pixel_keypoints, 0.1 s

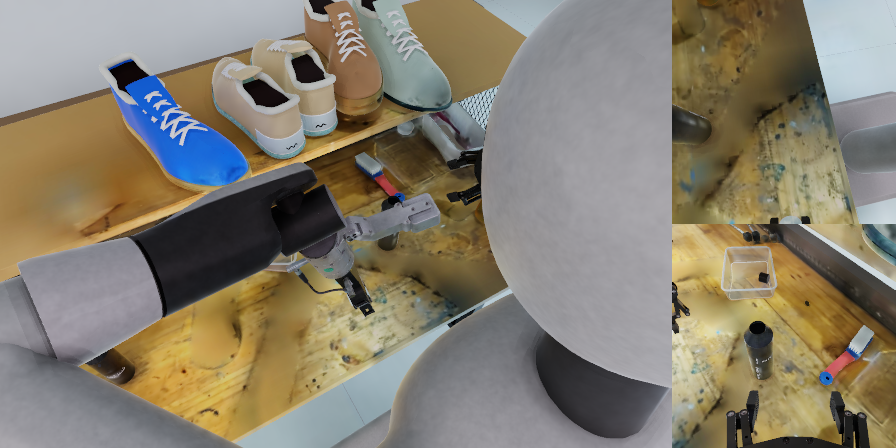R 214 -79 753, -82 20 54, 16 -82 54, 68. L 44 115 712, 33 47 82, 33 76 -56, 22. Camera 724, 0 -59 -81

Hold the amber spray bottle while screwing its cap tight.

R725377516650426543660370534 L503561500528610509523594492
